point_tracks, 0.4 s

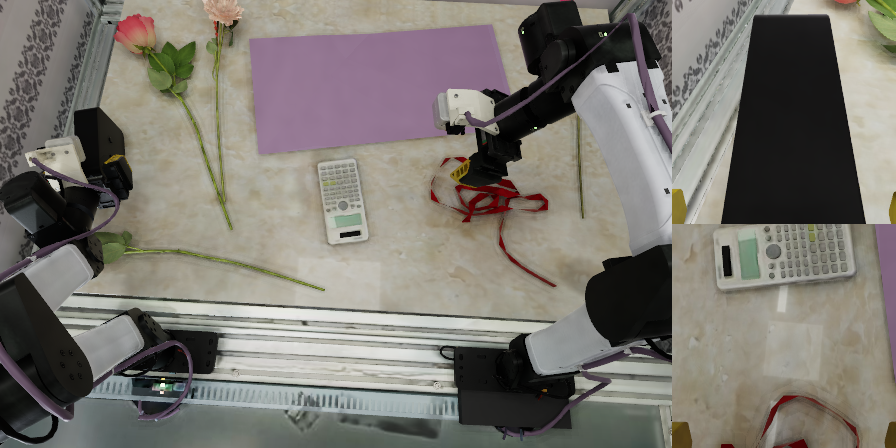R 180 -112 649, -53 27 80, -3 -95 30, 74. L -435 -104 766, -18 -70 70, 98 -18 7, 79. Camera 796, 1 -29 -96
0: (525.9, 112.1, 0.552)
1: (459.0, 178.8, 0.635)
2: (452.0, 122.4, 0.663)
10: (75.5, 211.0, 0.682)
11: (120.1, 160.7, 0.769)
12: (63.3, 170.4, 0.763)

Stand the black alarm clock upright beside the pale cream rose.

0: (526.1, 111.3, 0.552)
1: (459.0, 178.2, 0.635)
2: (452.1, 121.3, 0.663)
10: (71.3, 211.8, 0.668)
11: (119.4, 163.1, 0.759)
12: (61.6, 173.3, 0.753)
